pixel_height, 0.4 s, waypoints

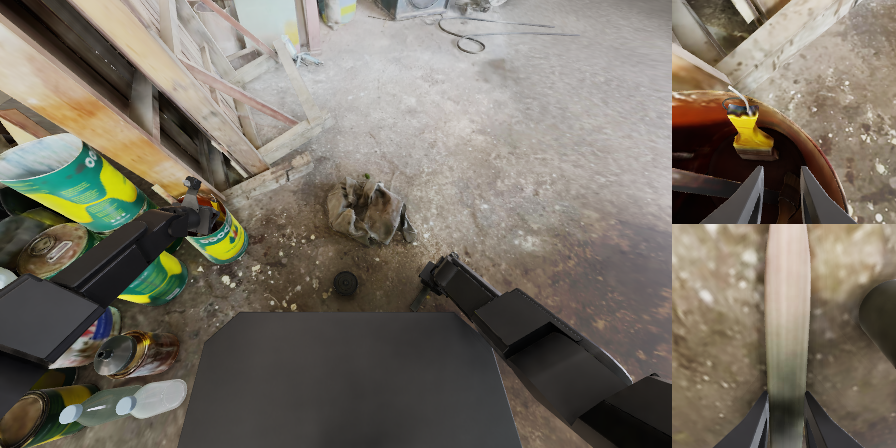R 318 772 206, 1 100 0, 75 -1 -66, 21. L -359 559 360, 11 75 65, 97 5 -22, 23. Base. Camera 785, 0 86 50, 100 0 0

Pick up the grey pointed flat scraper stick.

R427283026500500500479 L214212231500499501501 B500500500
